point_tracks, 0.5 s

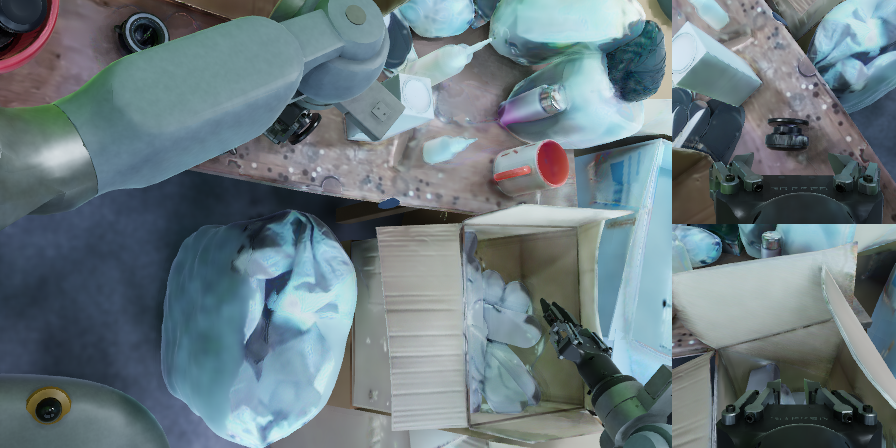R 339 129 1096, -26 -59 77, 83 27 49, 25. L -52 -151 903, -18 2 98, -62 77 -12, 82. Camera 858, 53 -12 -84
0: (591.3, 361.4, 1.004)
1: (540.5, 302.4, 1.085)
2: (559.6, 308.4, 1.107)
10: (308.5, 88.8, 0.785)
11: (271.2, 137.5, 0.896)
12: (320.4, 78.9, 0.909)

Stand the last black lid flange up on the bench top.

0: (591.6, 361.1, 1.003)
1: (540.5, 302.1, 1.084)
2: (560.0, 308.2, 1.107)
10: (304.6, 95.6, 0.814)
11: (270.7, 139.8, 0.928)
12: (319.8, 83.0, 0.938)
